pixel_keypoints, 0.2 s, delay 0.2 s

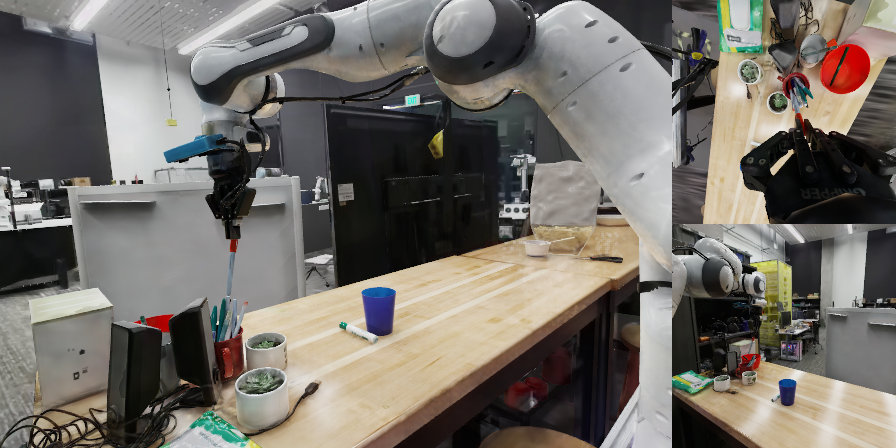R -207 18 714, 9 100 -1, -81 8 58, 11. Camera 358, -4 -99 -12

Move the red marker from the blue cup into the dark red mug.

R391455487399543490392544481
